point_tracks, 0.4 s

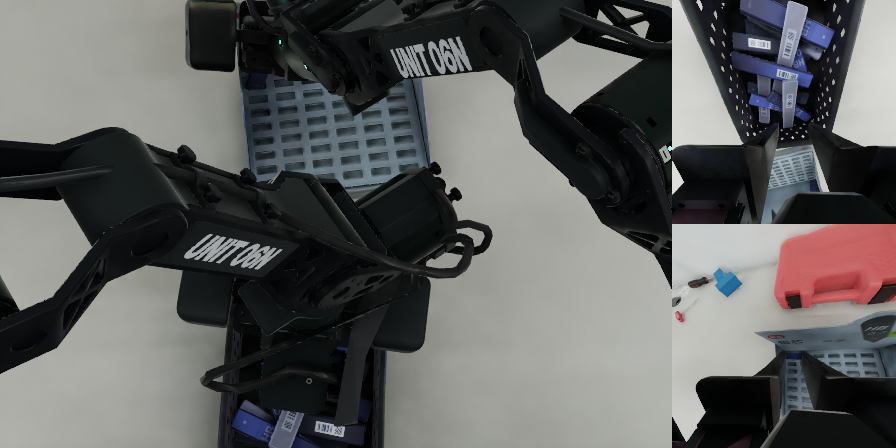R -56 -171 845, -31 -24 92, 95 -2 31, 17. L -30 72 780, -8 21 97, -99 -14 -5, 32. Camera 838, 1 -40 -92
0: (312.3, 45.3, 0.734)
1: (255.1, 36.0, 0.839)
2: (294.9, 37.9, 0.850)
10: (308.0, 288.4, 0.663)
11: (269.7, 305.1, 0.779)
12: (331.1, 313.6, 0.782)

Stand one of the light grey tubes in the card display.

0: (308.9, 38.6, 0.737)
1: (263.1, 31.2, 0.845)
2: (284.4, 32.4, 0.851)
10: (290.5, 289.6, 0.672)
11: (266.1, 310.1, 0.790)
12: (328.0, 315.1, 0.789)
